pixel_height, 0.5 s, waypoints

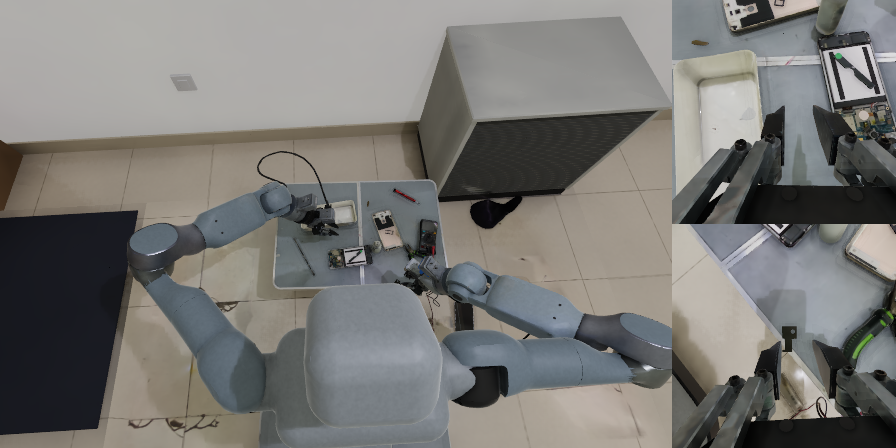R 217 1152 300, -35 90 25, 58 0 81, 30. L -12 1138 473, 59 81 0, 0 1 -100, 25. Camera 1202, -1 92 40, 100 1 0

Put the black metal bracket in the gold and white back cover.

R405281051500500500501 L297235074501488486501
